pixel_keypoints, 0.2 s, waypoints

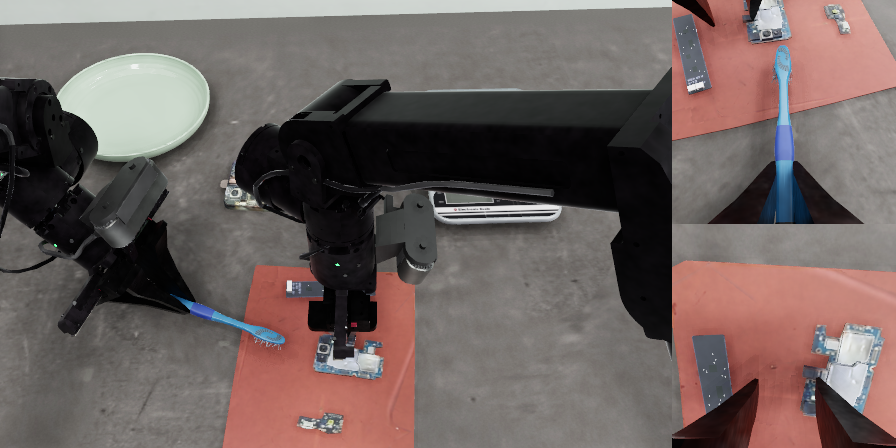R 9 91 684, 5 64 77, -4 77 -64, 33. L -152 74 668, 67 62 41, -32 74 -59, 10. Camera 612, 0 -63 -78

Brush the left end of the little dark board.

R499566455498638465495717458 L250516506343651491355626483
